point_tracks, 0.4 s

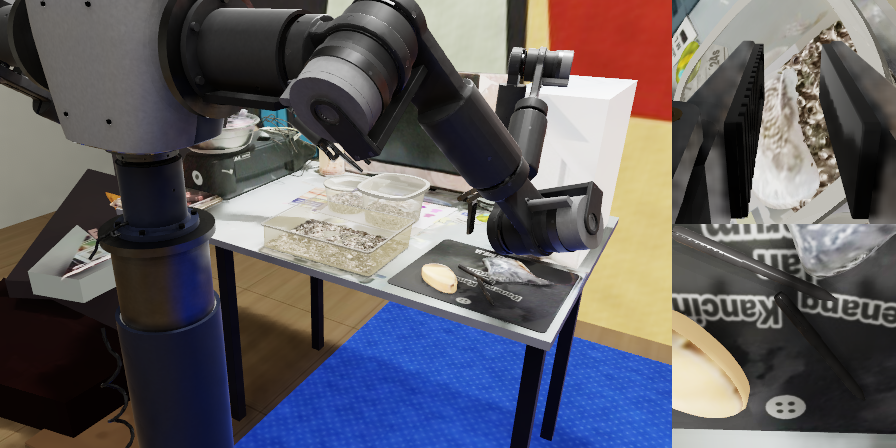R 306 28 1083, -4 93 37, 83 24 -51, 74. L 63 -146 1324, 74 68 0, -68 73 -6, 20. Camera 539, 0 -92 -39
0: (498.2, 180.4, 1.039)
1: (467.0, 232.4, 1.107)
2: (512.8, 244.1, 1.059)
10: (325.4, 130.6, 1.324)
11: (356.2, 169.9, 1.323)
12: (367.2, 158.0, 1.325)

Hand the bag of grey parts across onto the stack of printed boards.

0: (496.8, 180.3, 1.040)
1: (465.7, 232.2, 1.108)
2: (511.4, 244.0, 1.060)
10: (246.4, 110.6, 1.346)
11: (279.8, 144.1, 1.328)
12: (288.9, 129.8, 1.321)
